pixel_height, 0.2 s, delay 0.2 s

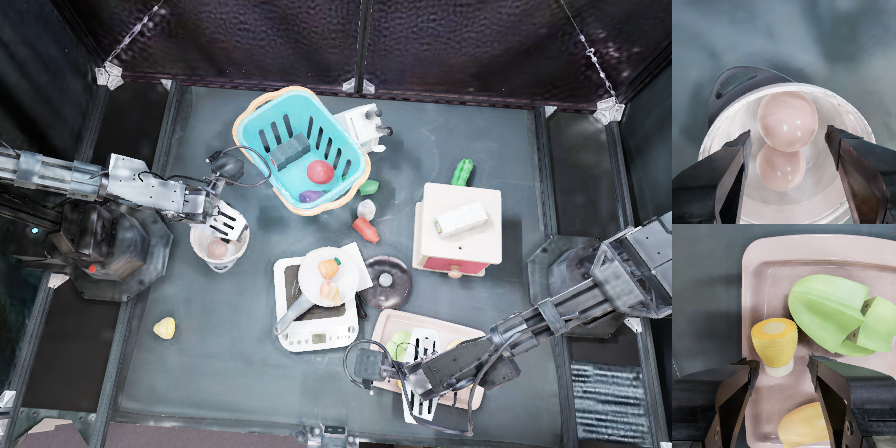R 164 890 23, 2 100 2, 17 -2 99, 37. L -209 872 305, 17 97 15, 88 -8 -47, 51. Camera 923, 2 94 34, 100 -2 0

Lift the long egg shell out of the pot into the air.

R417377054499500502501 L227231038501502500501
